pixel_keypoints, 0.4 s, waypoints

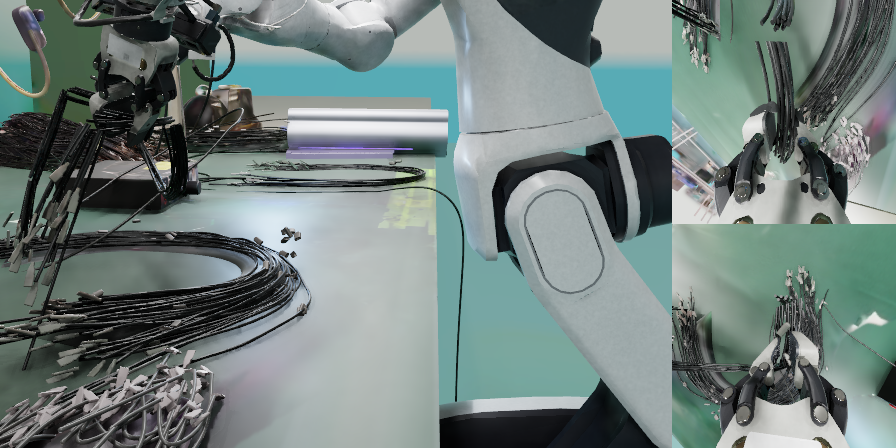R -322 -176 1190, -69 68 -27, -44 -9 89, 12. L -221 -99 899, -25 84 49, 86 42 -29, 13. Camera 292, 0 -98 -21

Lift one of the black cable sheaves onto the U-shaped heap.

R386336524331424545330422536 L357339530367498525354490525
